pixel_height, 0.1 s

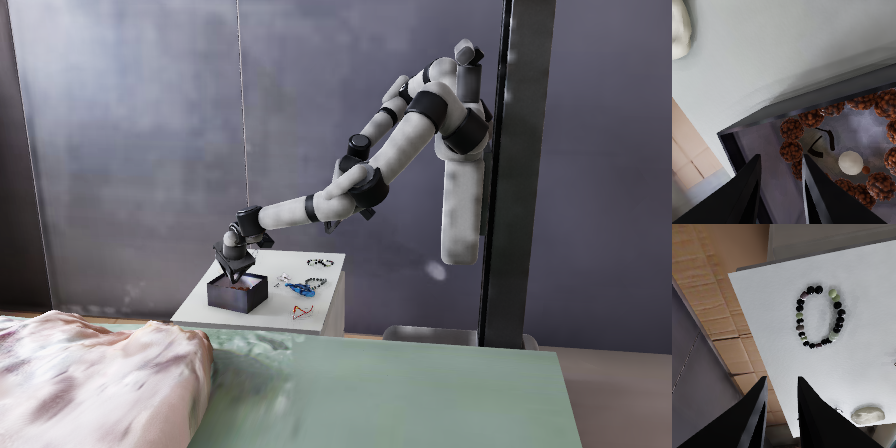R -18 736 1975, -27 96 4, -30 -4 -95, 19. L -267 774 1727, -16 91 38, 61 40 -68, 25. Camera 833, 0 34 94, 100 0 0

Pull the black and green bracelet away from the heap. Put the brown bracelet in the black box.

R330229097500500500501 L233266094498499499499
